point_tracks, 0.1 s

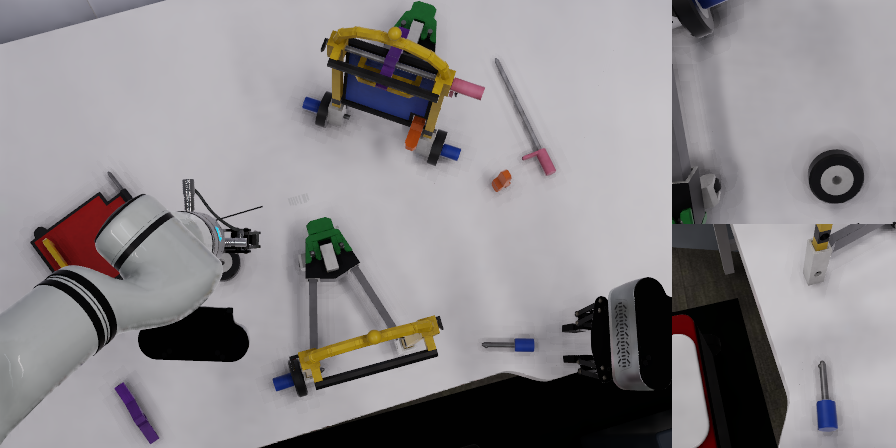R 268 133 927, -39 20 90, 2 -97 22, 28. L -135 17 934, 0 -1 100, -100 -1 0, 58. Camera 978, 0 -26 -97
0: (656.9, 335.0, 0.819)
1: (578.6, 365.6, 0.922)
2: (576.4, 321.9, 0.932)
10: (197.7, 242.0, 0.814)
11: (180.8, 238.7, 0.935)
12: (250.3, 239.4, 0.934)

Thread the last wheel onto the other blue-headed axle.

0: (648.6, 334.2, 0.820)
1: (571.5, 365.2, 0.923)
2: (569.4, 320.9, 0.934)
10: (198.5, 248.5, 0.818)
11: (181.0, 244.3, 0.938)
12: (251.3, 244.8, 0.938)
